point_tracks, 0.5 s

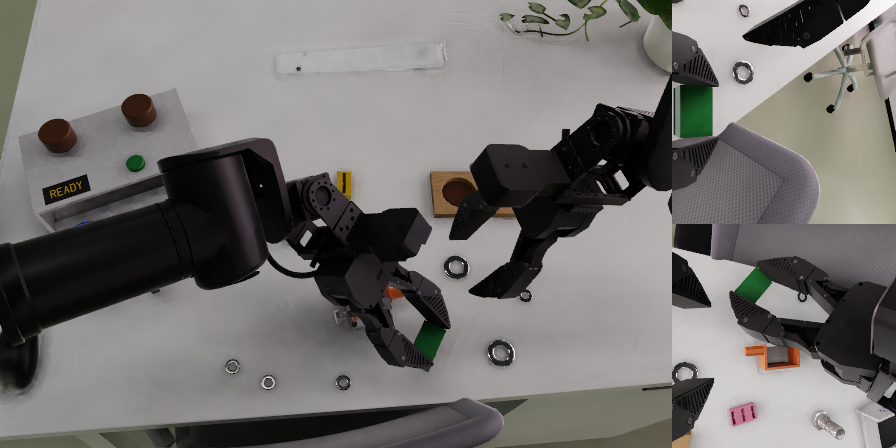R 162 46 695, -37 51 78, -24 -86 46, 67. L 113 141 697, 62 64 46, -47 77 -43, 48. Camera 767, 0 -47 -88
0: (533.0, 209.4, 0.602)
1: (482.6, 295.4, 0.675)
2: (457.9, 231.1, 0.715)
10: (371.0, 282.2, 0.642)
11: (417.9, 365.1, 0.682)
12: (440.4, 317.3, 0.712)

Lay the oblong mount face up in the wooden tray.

0: (532.9, 209.5, 0.602)
1: (482.7, 295.7, 0.675)
2: (457.8, 230.8, 0.715)
10: (328.7, 254.2, 0.633)
11: (411.2, 312.9, 0.662)
12: (414.7, 296.5, 0.675)
